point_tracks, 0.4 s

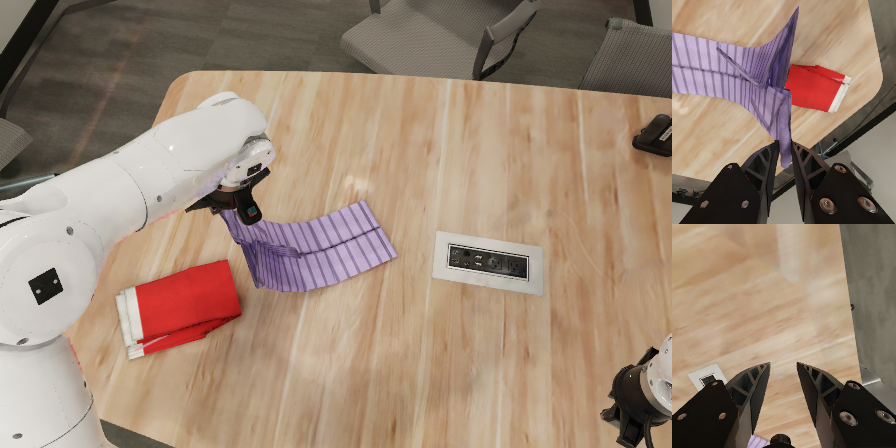R 421 277 779, 0 47 89, -53 75 -39, 33. L -198 -31 880, -26 35 90, -81 43 -40, 12. Camera 1054, 0 -46 -89
0: (650.0, 388.9, 0.672)
1: (612.3, 387.3, 0.789)
2: (601.4, 417.6, 0.768)
10: (227.5, 177.2, 0.772)
11: (214.9, 210.3, 0.874)
12: (231.2, 202.8, 0.886)

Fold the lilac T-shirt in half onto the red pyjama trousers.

0: (650.2, 388.8, 0.672)
1: (612.6, 386.9, 0.789)
2: (601.5, 417.8, 0.768)
10: (181.9, 185.2, 0.757)
11: (179.7, 215.5, 0.863)
12: (191.0, 211.7, 0.870)
